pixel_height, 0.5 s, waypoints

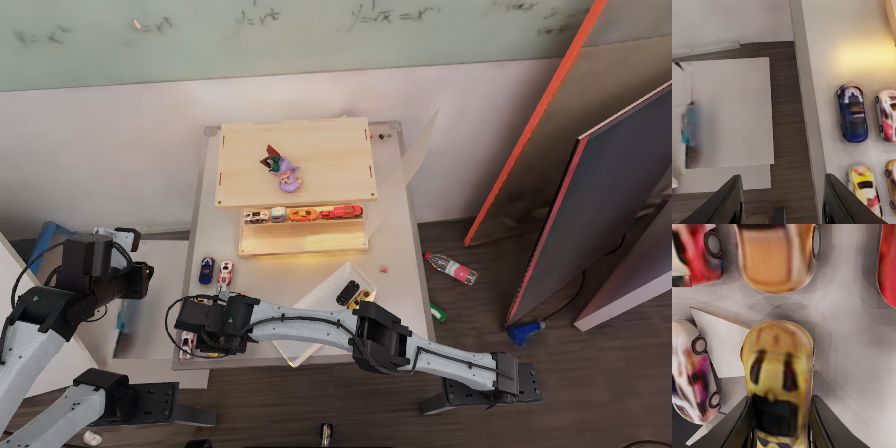R -261 931 197, -40 92 1, 92 40 -1, 28. L -402 793 315, 3 81 58, 100 0 -5, 40. Camera 956, 1 88 47, 100 -1 0

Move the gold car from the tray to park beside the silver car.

R217343023500500499490 L139271163500500500501
